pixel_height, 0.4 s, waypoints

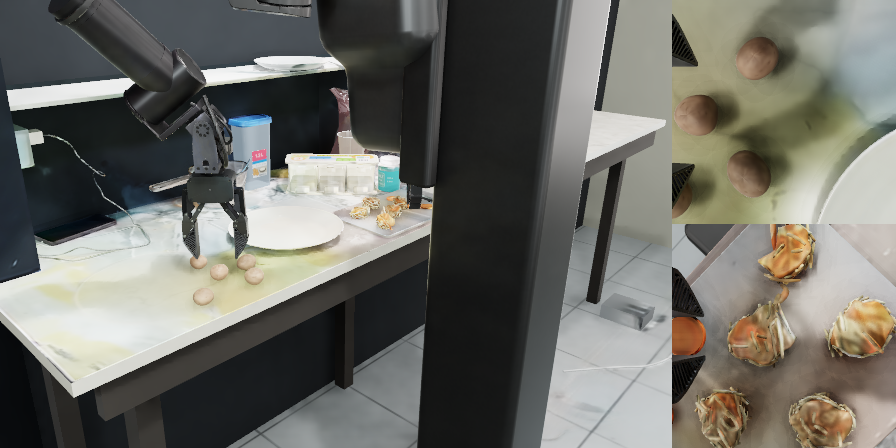R 188 473 1361, 2 100 -1, -1 1 100, 27. L -220 465 1033, 0 100 0, 100 0 2, 68. Camera 517, 0 36 93, 100 -1 0

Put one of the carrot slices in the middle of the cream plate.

R369198065500499502493 L217254052500500500478
